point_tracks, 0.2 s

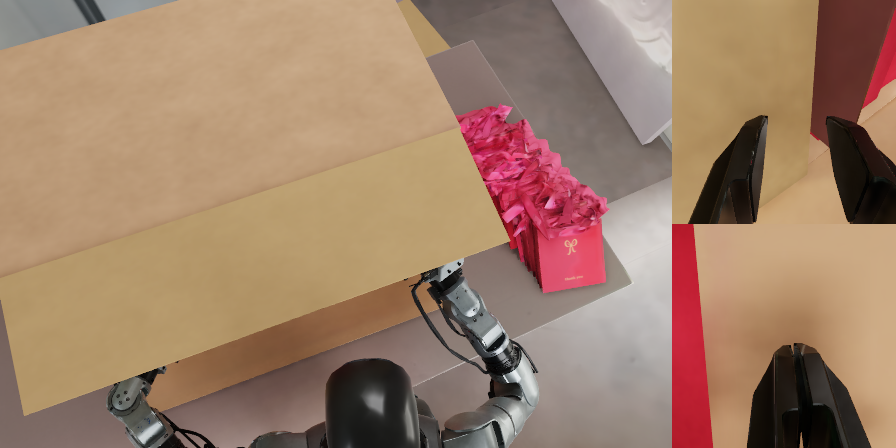R 112 -5 885, -58 -81 -2, 79 -57 24, 0. L -302 166 984, 30 -78 55, 95 32 -6, 33. Camera 1117, -1 -35 -94
0: (444.6, 279.1, 0.888)
1: (398.6, 224.3, 0.882)
2: (407.7, 217.5, 0.887)
10: (141.5, 373.8, 0.919)
11: (186.9, 318.0, 0.983)
12: (160.4, 308.7, 0.986)

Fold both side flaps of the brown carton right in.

0: (430.3, 281.1, 0.882)
1: (382.2, 227.2, 0.880)
2: (391.3, 220.2, 0.884)
10: (147.7, 383.2, 0.922)
11: (200.0, 334.2, 0.992)
12: (173.4, 319.9, 0.995)
